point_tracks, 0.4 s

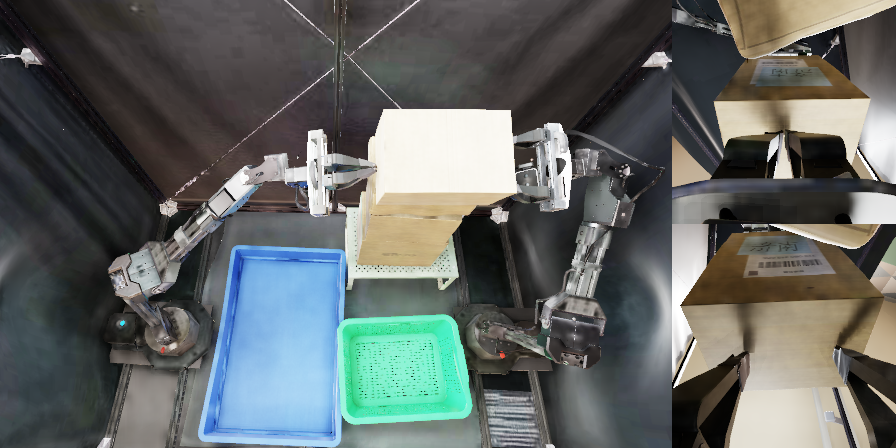R 287 -100 604, -98 -2 -17, 1 99 -13, 64. L 59 -95 612, 98 -6 -17, -4 -99 13, 0. Camera 1139, 2 -44 -90
0: (566.5, 168.1, 0.625)
1: (503.2, 141.2, 0.610)
2: (506.5, 189.4, 0.599)
10: (302.8, 174.5, 0.633)
11: (370.0, 162.9, 0.614)
12: (370.6, 174.1, 0.611)

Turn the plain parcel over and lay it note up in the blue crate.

0: (568.5, 192.6, 0.609)
1: (510.3, 168.5, 0.573)
2: (505.6, 219.9, 0.590)
10: (308.4, 199.9, 0.625)
11: (377.1, 196.6, 0.599)
12: (376.6, 208.4, 0.603)
